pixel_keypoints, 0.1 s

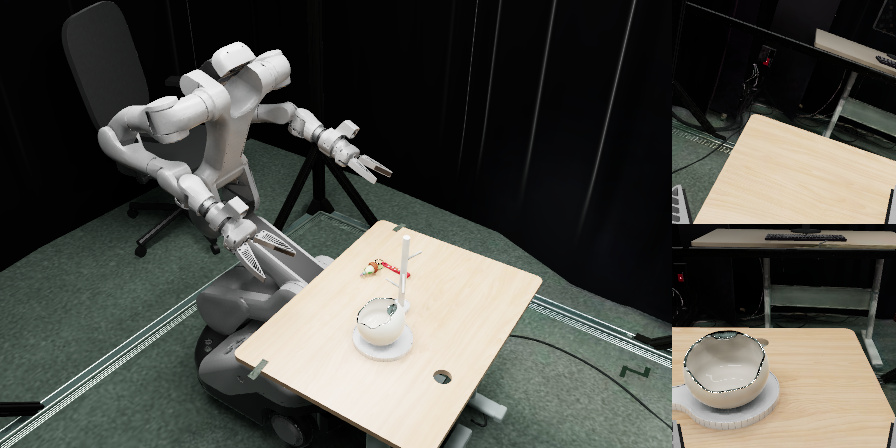R -159 111 1706, 77 61 -20, -55 46 -69, 119. L 147 -154 2043, 78 57 -25, -44 22 -87, 119. Camera 1257, 0 -83 -56

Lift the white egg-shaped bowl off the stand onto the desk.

R413524498459545500432583502 L516403495538439497553429493
